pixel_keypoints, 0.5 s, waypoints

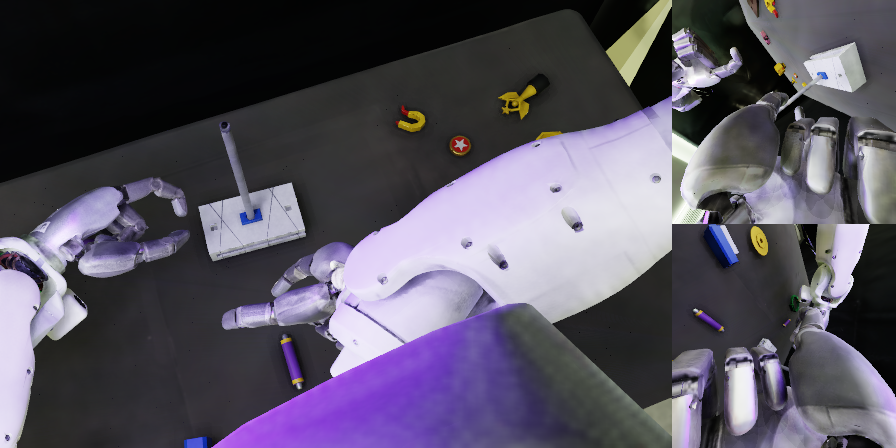R -74 93 614, -81 41 43, -41 14 -90, 82, tips -40 -49 204, -40 -145 202, -14 -76 99, 6 -79 90, 22 -88 79. L -182 -1 713, 84 11 53, -19 -86 48, 22, tips -44 81 195, -40 109 194, -18 73 100, 1 74 93, 22 80 85. Camera 789, 0 -38 -93

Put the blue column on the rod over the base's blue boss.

R522610469446662466388679471t500501500i500500500 L238479500345473501348523498t500501500i500499500r500500500
